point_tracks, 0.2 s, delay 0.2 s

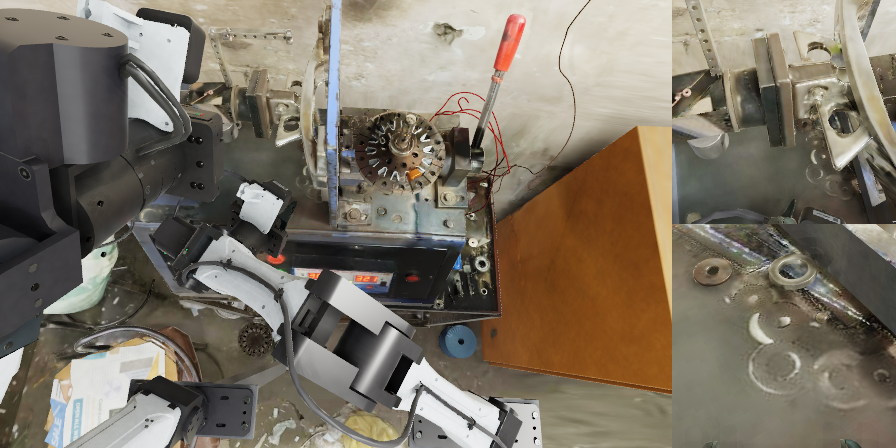R -94 -39 711, 46 -60 66, 85 52 -11, 33. L -129 -97 385, 16 -50 85, 98 20 -7, 0. Camera 710, 0 -28 -96
0: (241.5, 244.8, 0.632)
1: (270.4, 193.8, 0.714)
2: (295.6, 209.5, 0.708)
10: (124.2, 170.4, 0.283)
11: (210.7, 124.2, 0.385)
12: (190.7, 120.3, 0.386)

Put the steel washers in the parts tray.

0: (246.4, 232.2, 0.638)
1: (276.9, 182.0, 0.716)
2: (301.9, 197.4, 0.708)
10: (124.4, 170.1, 0.283)
11: (210.8, 124.2, 0.385)
12: (190.8, 120.3, 0.386)
